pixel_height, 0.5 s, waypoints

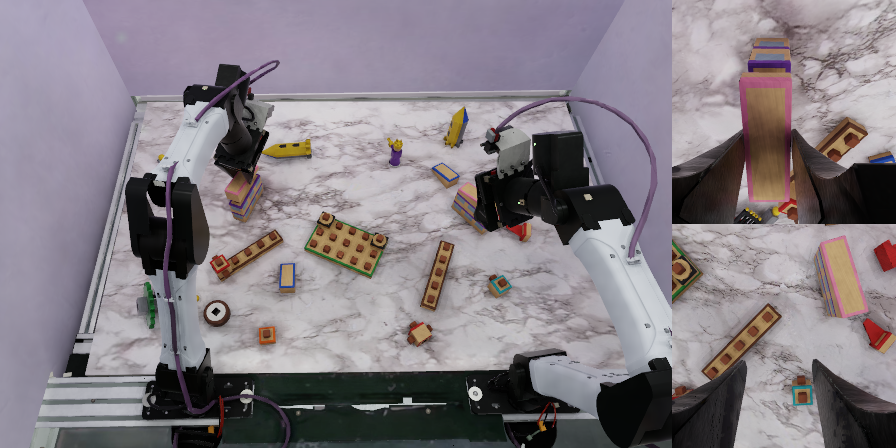R 280 737 456, -31 74 60, 90 2 43, 48. L -196 840 603, 9 96 25, 94 0 -35, 31. Camera 944, 0 87 50, 100 0 0

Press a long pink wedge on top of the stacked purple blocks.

R489208207500500500501 L244179089497500500469
